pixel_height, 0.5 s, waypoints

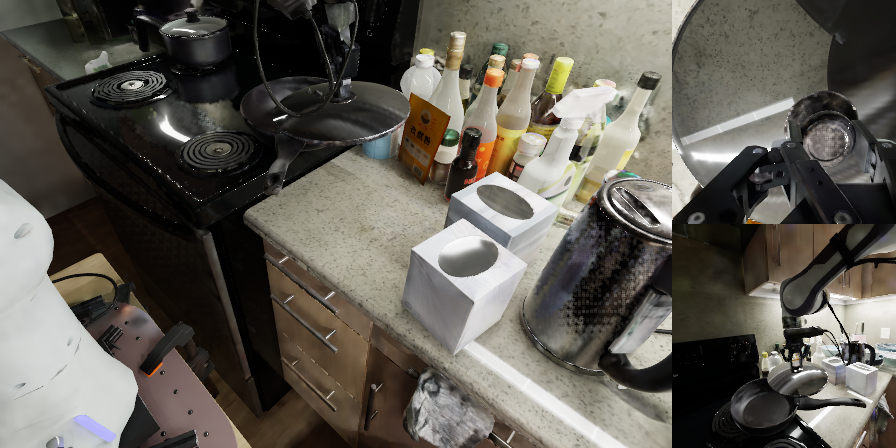R 6 326 725, 7 100 -4, -40 7 91, 41. Camera 534, 0 68 73, 100 0 0

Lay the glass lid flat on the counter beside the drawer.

R378118211500497493460
